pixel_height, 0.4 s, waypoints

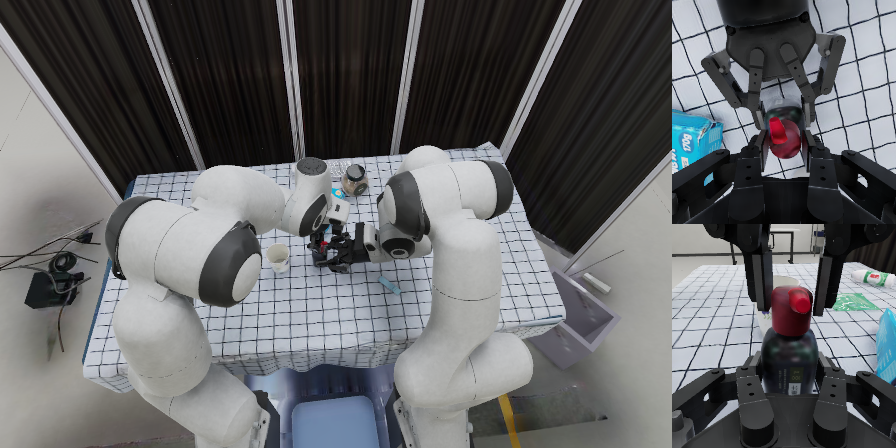R -52 1067 622, -94 34 6, 6 0 100, 44. L -60 996 623, 0 100 0, -22 0 -98, 30. Camera 1114, -1 82 57, 100 1 0

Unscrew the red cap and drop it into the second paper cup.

R322256047500500500460 L319242125500452501470
